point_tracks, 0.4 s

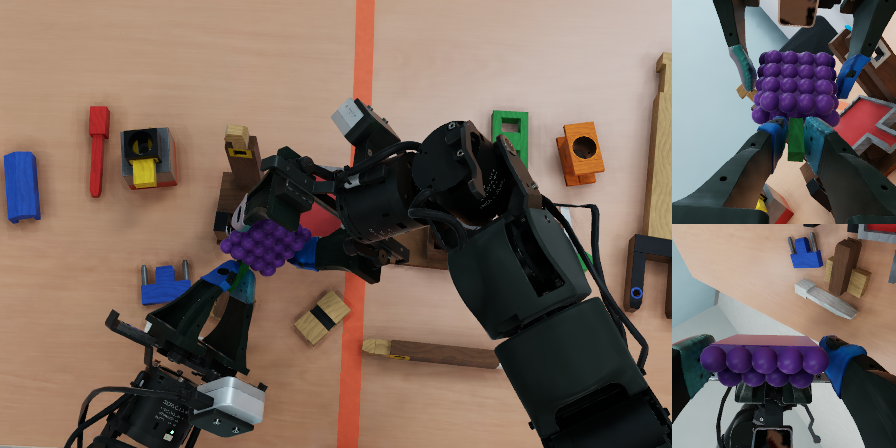R -54 11 793, -76 24 60, 64 44 63, 60. L -84 45 800, 48 -87 12, 65 45 61, 9. Camera 914, 0 -29 -96
0: (385.2, 199.8, 0.720)
1: (237.9, 215.2, 0.768)
2: (303.0, 256.7, 0.818)
10: (164.6, 404.4, 0.786)
11: (248.6, 284.6, 0.809)
12: (224.1, 270.5, 0.791)

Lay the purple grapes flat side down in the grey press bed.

0: (384.7, 200.2, 0.720)
1: (230.5, 211.3, 0.763)
2: (308.4, 260.9, 0.823)
10: (164.9, 404.6, 0.786)
11: (245.8, 283.1, 0.807)
12: (228.9, 273.2, 0.795)
